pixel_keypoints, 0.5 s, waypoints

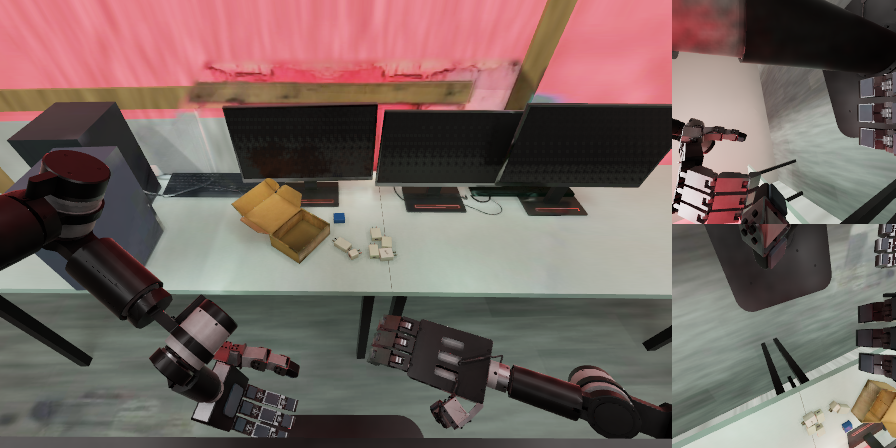R 172 323 649, 22 58 78, 47 64 -61, 114, tips -112 -40 144, -162 -174 131, -136 -196 131, -110 -215 122. L -96 350 670, 99 8 -9, -6 97 25, 114, tips -111 42 144, -161 175 129, -136 197 129, -109 215 122. Base. Camera 883, 0 -69 -73

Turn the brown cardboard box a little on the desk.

R583717500564693500606786500i501501500m500500500 L400738500454787500455707500t499500500i501499500m500500500r500500500 B522513501
